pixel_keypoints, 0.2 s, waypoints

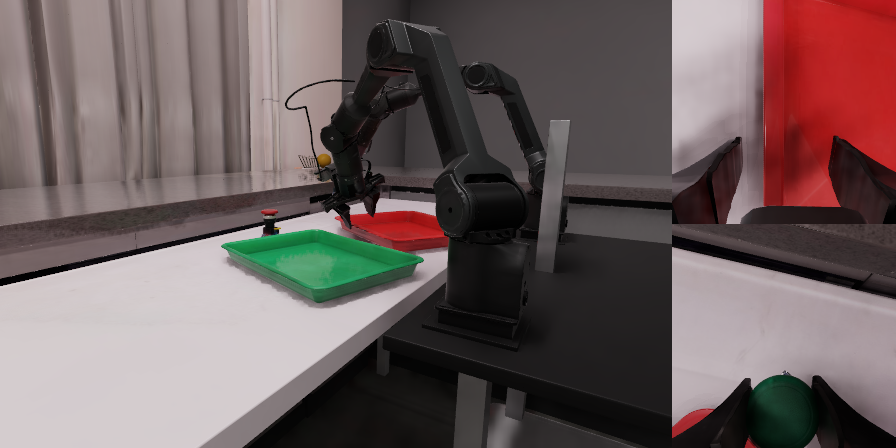R 5 -130 1157, -49 81 33, 32 -18 93, 36. L 53 -16 966, 20 77 60, 85 -44 29, 57. Camera 224, 1 -98 -19

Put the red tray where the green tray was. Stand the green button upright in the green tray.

R523375486500432502503431473 L503401473531456477498482472
